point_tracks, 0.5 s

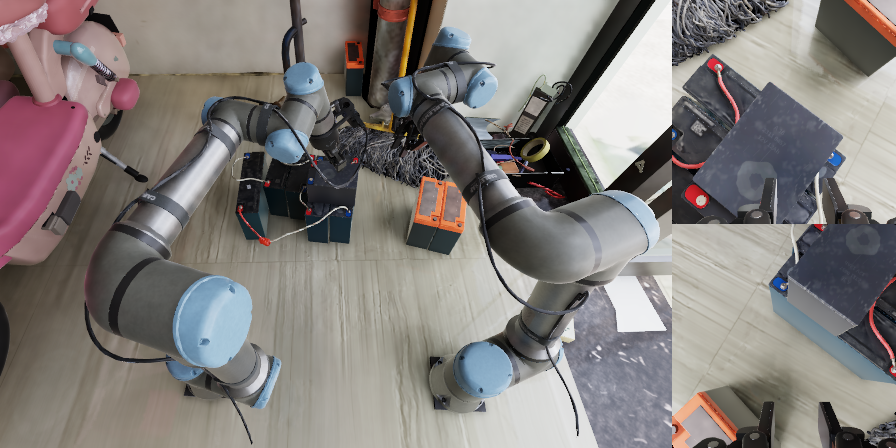R 180 -213 1009, -28 64 72, -51 -73 45, 33. L 0 -167 982, 24 40 89, 51 72 -46, 33. Camera 1075, 1 -55 -84
0: (418.3, 112.9, 0.923)
1: (404.9, 155.2, 0.997)
2: (394.0, 143.3, 1.021)
10: (324.4, 137.1, 0.875)
11: (341.0, 170.0, 0.969)
12: (331.2, 157.6, 0.994)

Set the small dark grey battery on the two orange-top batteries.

0: (376.7, 103.1, 0.937)
1: (371.5, 146.2, 1.012)
2: (358.6, 136.5, 1.033)
10: (287.5, 142.9, 0.859)
11: (308.8, 173.0, 0.958)
12: (296.4, 162.2, 0.979)
